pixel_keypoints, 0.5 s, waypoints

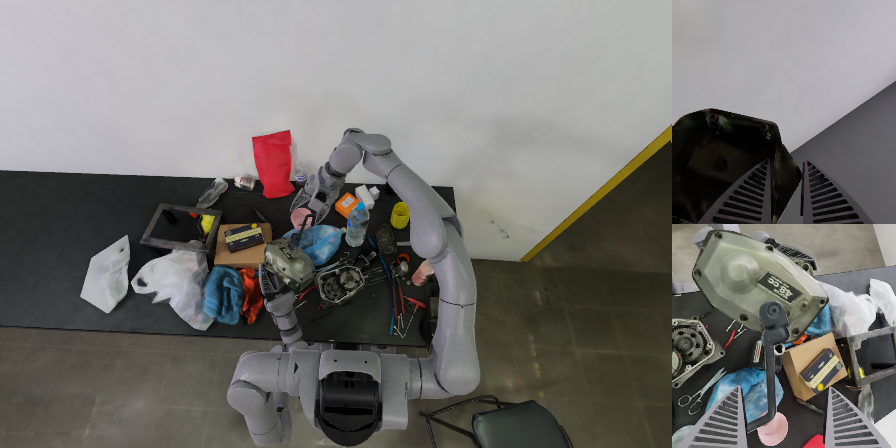R -102 -31 1191, -43 50 75, -86 -48 -17, 80. L -225 134 1184, -23 -90 -36, -84 37 -39, 29. Camera 1524, 0 -48 -88

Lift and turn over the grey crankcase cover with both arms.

R475454490472502483447467495 L442606500429563505435559495
